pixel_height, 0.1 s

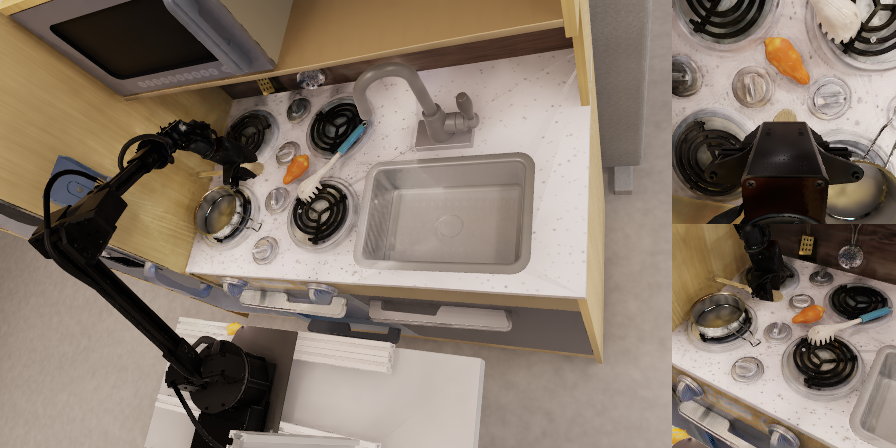R -505 646 472, 16 98 10, -6 11 -99, 28. Camera 767, -42 81 41, 89 46 0

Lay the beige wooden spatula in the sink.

R254160149506498498472
